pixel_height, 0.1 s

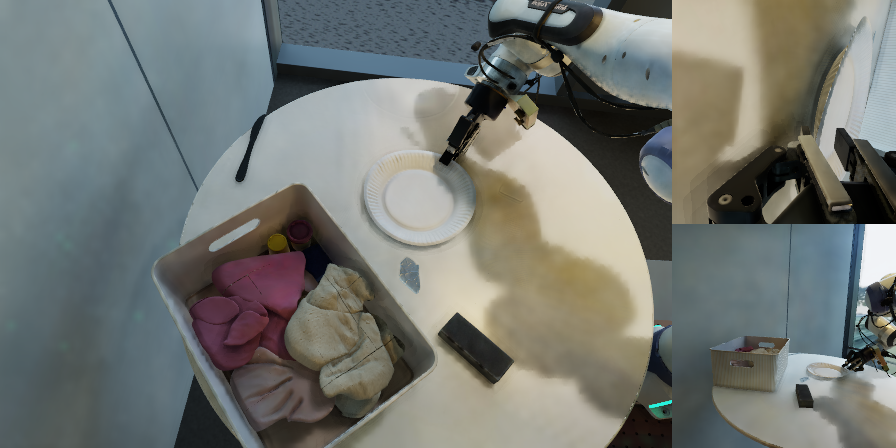R 236 840 596, -52 56 -64, -36 -83 -43, 28. Camera 865, 0 88 47, 100 0 0

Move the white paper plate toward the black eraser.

R447160025500500500473
